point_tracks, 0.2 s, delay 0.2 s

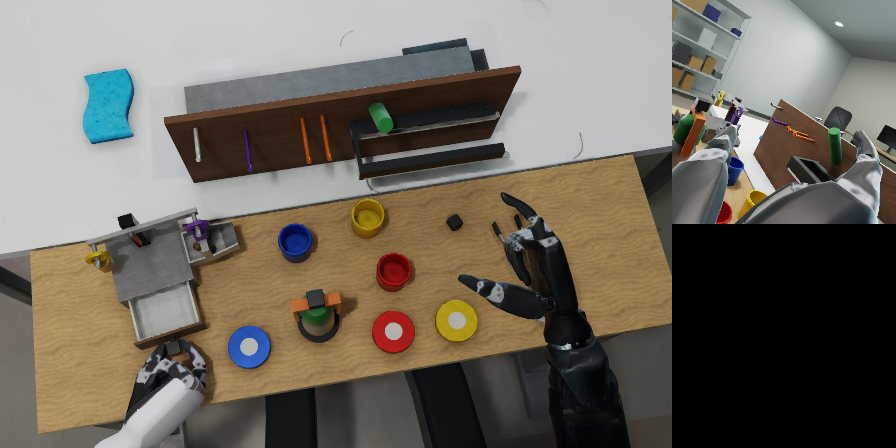R 172 25 851, -93 -33 -15, 35 -92 -18, 92, tips 6 75 176, 8 181 181, -6 95 121, -25 98 124, -43 98 120. L -217 164 987, -20 -77 61, 98 -20 7, 17, tips 4 118 162, 5 161 167, 14 112 108, 34 115 106, 51 120 104. Camera 1021, 0 -31 -95
0: (576.5, 278.6, 0.868)
1: (465.9, 289.3, 0.860)
2: (503.7, 200.6, 0.841)
3: (0.006, 0.075, 0.176)
4: (0.008, 0.181, 0.181)
5: (-0.006, 0.095, 0.121)
6: (-0.025, 0.098, 0.124)
7: (-0.043, 0.098, 0.120)
10: (180.6, 430.3, 0.914)
11: (187.4, 343.3, 0.989)
12: (160.1, 349.2, 0.986)
13: (0.004, 0.118, 0.162)
14: (0.005, 0.161, 0.167)
15: (0.014, 0.112, 0.108)
16: (0.034, 0.115, 0.106)
17: (0.051, 0.120, 0.104)

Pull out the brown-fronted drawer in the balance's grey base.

10: (182.9, 440.1, 0.912)
11: (183.6, 353.5, 0.985)
12: (168.7, 356.7, 0.984)
14: (0.005, 0.160, 0.167)
